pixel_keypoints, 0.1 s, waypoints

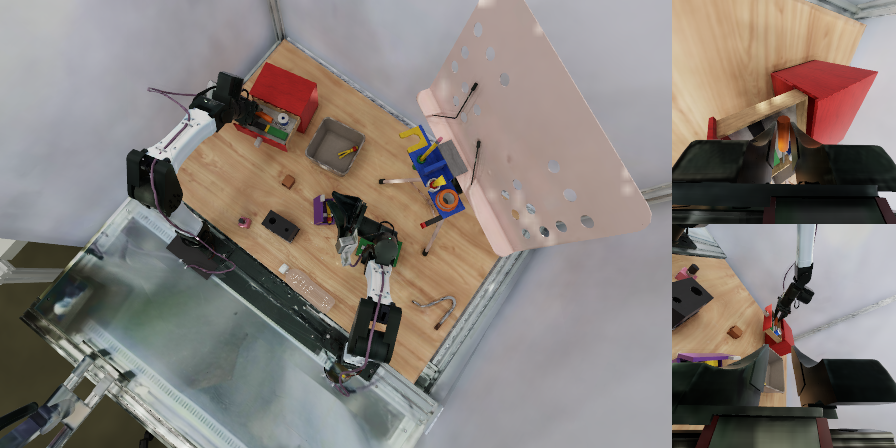R -9 -62 879, -90 -43 -4, 29 -53 -80, 34. L -261 -368 1040, 6 -41 91, 47 -79 -39, 19. Camera 1087, 1 -15 -99

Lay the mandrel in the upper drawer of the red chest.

R535494500494474497500460504 L409338500424321498418343502
